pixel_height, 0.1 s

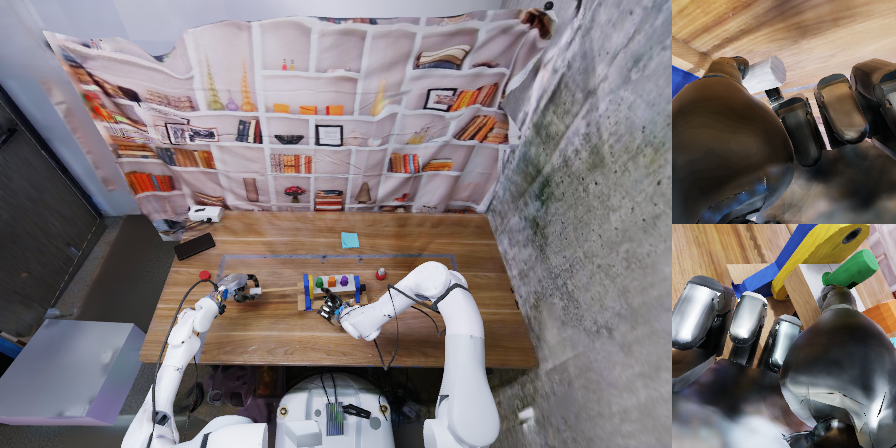R -28 1189 607, -44 12 89, -2 -99 13, 27, tips 43 -149 238, 44 -186 237, 36 -146 143, 59 -145 137, 72 -151 119. L -285 1192 609, 46 88 7, -18 1 98, 19, tips -41 159 222, -42 192 222, -21 159 126, 2 160 127, 18 171 111. Camera 1289, 1 78 62, 100 -2 0

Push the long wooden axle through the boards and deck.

R323292099500500500473t500500500i500500500m500500500 L258292097500500500481t500500500i500500500
